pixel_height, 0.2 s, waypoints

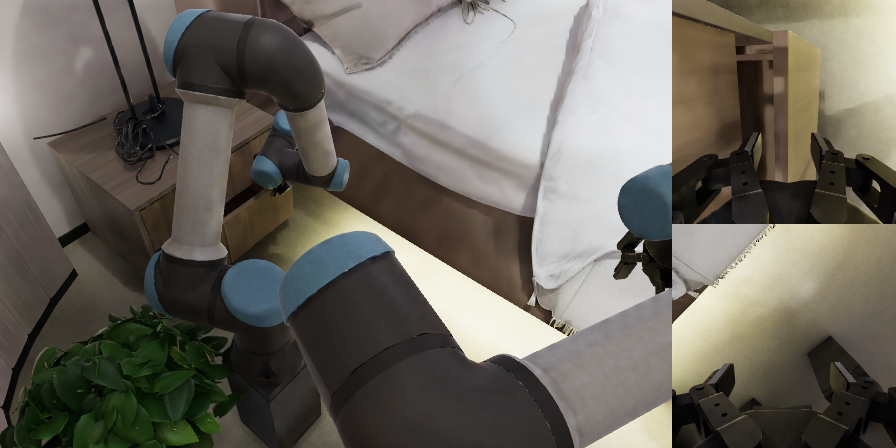R 455 639 453, -5 100 -1, 14 0 -99, 85. L -195 988 1096, -29 93 24, 71 38 -60, 45. Camera 1186, 0 72 69, 100 0 0

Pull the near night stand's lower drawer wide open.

R637299547 L267187188500499499501
